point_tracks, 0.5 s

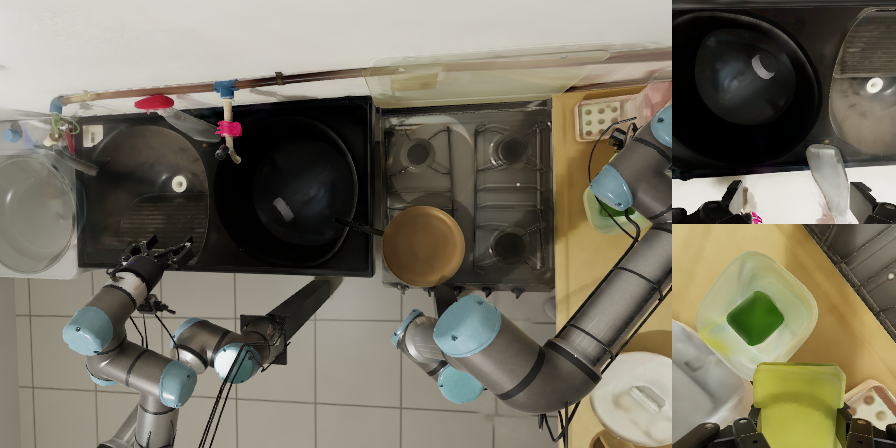R 685 -155 970, 39 2 92, -74 -58 33, 59. L -383 33 992, 17 -53 83, -98 -2 19, 88. Camera 1320, -20 5 -98
0: (648.6, 146.7, 0.860)
1: (650.6, 165.8, 0.957)
2: (617.0, 147.8, 0.983)
10: (145.5, 269.5, 0.893)
11: (153.0, 237.3, 1.002)
12: (194.5, 238.7, 0.982)

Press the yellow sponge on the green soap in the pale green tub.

0: (648.4, 168.1, 0.882)
1: (643.4, 177.6, 0.985)
2: (623.6, 178.6, 1.000)
